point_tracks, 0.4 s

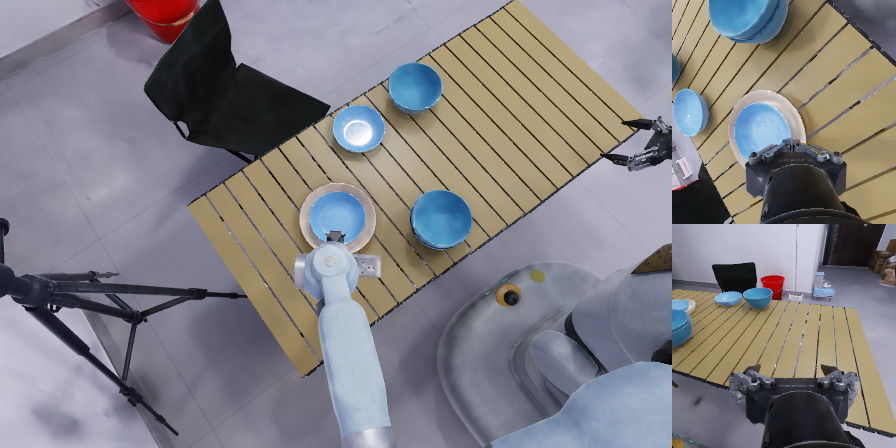R 634 -198 1022, -64 -30 71, 62 -74 24, 104. L 0 47 1030, 3 -12 99, -6 99 12, 3. Camera 1035, 0 -29 -96
0: (671.4, 147.6, 0.937)
1: (597.5, 157.2, 1.007)
2: (622.7, 119.9, 1.037)
10: (334.2, 254.1, 0.911)
11: (335.7, 249.2, 1.032)
12: (336.3, 239.5, 1.029)

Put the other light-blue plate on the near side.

10: (338.1, 246.6, 0.861)
11: (339.5, 242.0, 0.981)
12: (340.1, 233.1, 0.979)
